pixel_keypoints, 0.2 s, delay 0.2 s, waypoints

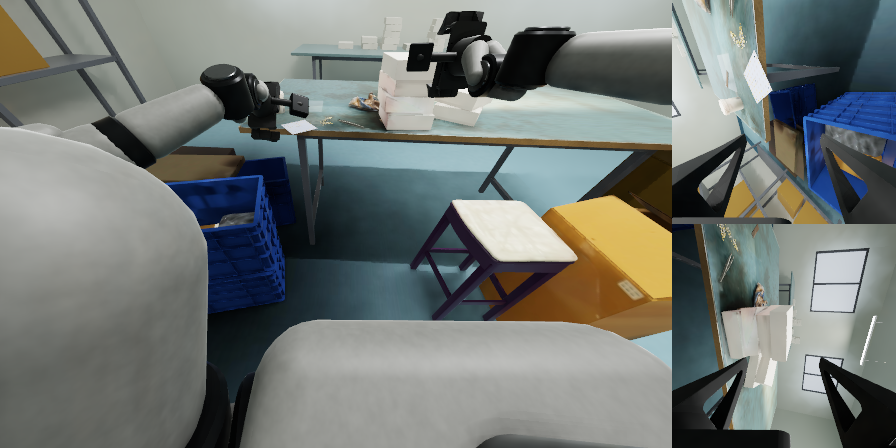R 232 -377 467, -15 -59 80, -1 -80 -59, 89. L -175 -281 566, -1 -3 100, -2 100 3, 89. Base. Camera 304, 2 -69 -73

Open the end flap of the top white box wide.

R635252502594299501607208500 L422312498438376499438322498 B519494500
